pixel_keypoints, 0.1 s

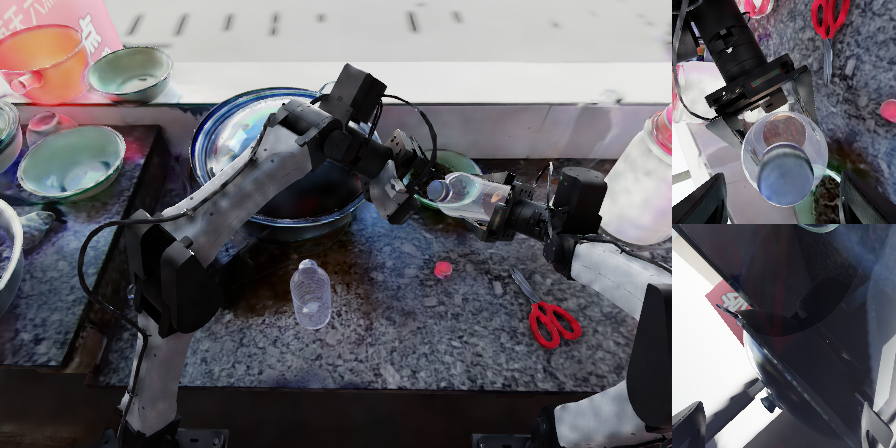R 250 -49 786, -66 -36 65, -29 93 22, 77. L 142 -58 678, 84 36 41, -54 67 51, 57. Camera 791, -1 -61 -80

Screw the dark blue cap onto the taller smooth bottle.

R697495500643427502627493498 L534399522577472522610418520
